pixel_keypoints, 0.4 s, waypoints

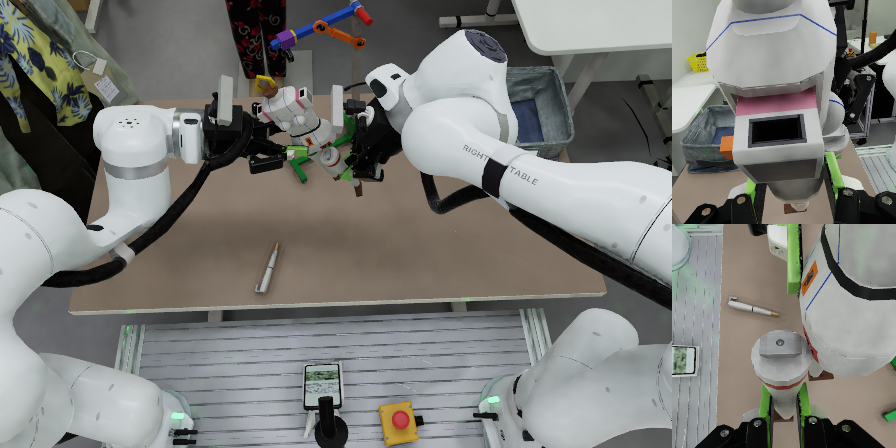R 22 -101 941, -54 40 74, -4 -89 45, 21. L -59 -152 912, 99 1 10, 4 89 -45, 48. Camera 1093, -1 -45 -89

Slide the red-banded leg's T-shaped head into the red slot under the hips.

R550361503511421508511407498 L400371500467383510467364490
